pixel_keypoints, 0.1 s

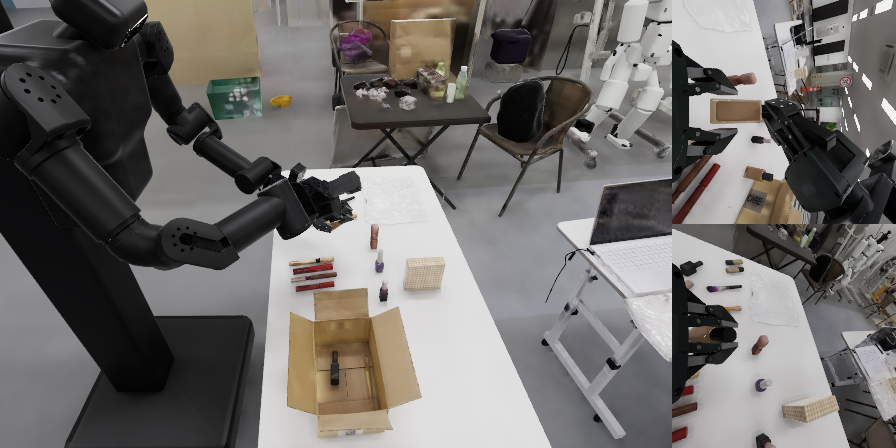R 31 -27 1110, 56 26 79, 12 91 -39, 21. L -9 -4 1161, 84 51 -20, -50 56 -66, 47. Camera 860, 0 -77 -64

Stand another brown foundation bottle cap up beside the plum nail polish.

R487467500511481496512491504 L463467501489507502501488502
